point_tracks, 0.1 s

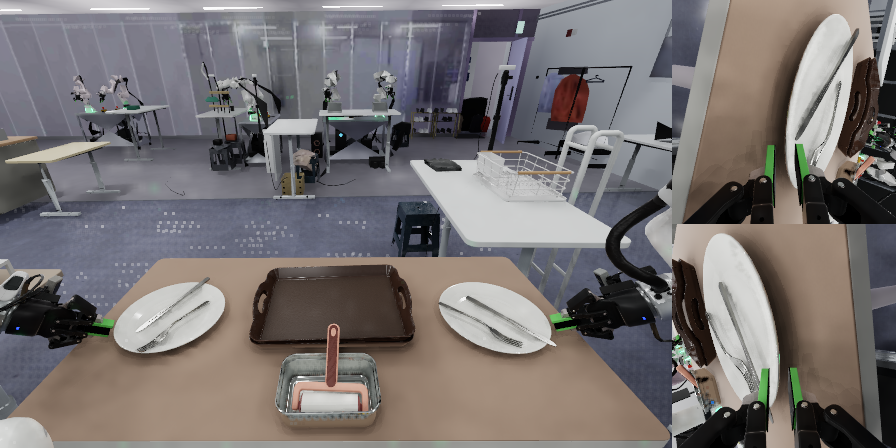R 533 235 742, -77 39 51, 54 82 19, 21. L -550 247 739, 75 36 56, 51 -84 -15, 21. Camera 573, -1 -90 -44
0: (621.1, 309.5, 0.681)
1: (555.7, 315.8, 0.738)
2: (562.6, 328.7, 0.746)
10: (40.0, 318.5, 0.672)
11: (108.2, 321.0, 0.736)
12: (101.3, 334.7, 0.742)

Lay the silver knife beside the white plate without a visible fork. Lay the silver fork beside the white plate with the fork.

0: (620.2, 298.7, 0.678)
1: (555.6, 309.9, 0.730)
2: (565.6, 324.3, 0.741)
10: (39.6, 307.8, 0.665)
11: (107.8, 314.8, 0.726)
12: (97.6, 330.5, 0.734)
